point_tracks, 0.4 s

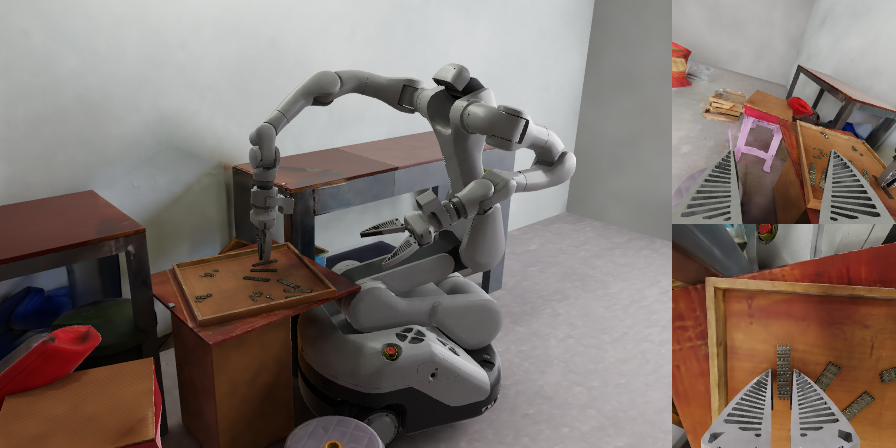R -235 110 1978, -5 94 33, 46 31 -83, 26. L 102 67 1621, -89 43 -16, -41 -59 69, 119. Camera 830, 0 -94 -34
0: (264.5, 223.0, 1.939)
1: (261.3, 255.3, 1.997)
2: (266.4, 260.3, 1.959)
10: (413.4, 229.8, 1.640)
11: (362.9, 233.3, 1.670)
12: (386.3, 265.6, 1.573)

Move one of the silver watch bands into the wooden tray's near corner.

0: (265.3, 224.4, 1.941)
1: (262.4, 256.7, 1.999)
2: (267.5, 261.7, 1.961)
10: (413.4, 229.8, 1.640)
11: (362.9, 233.3, 1.670)
12: (386.2, 265.6, 1.573)
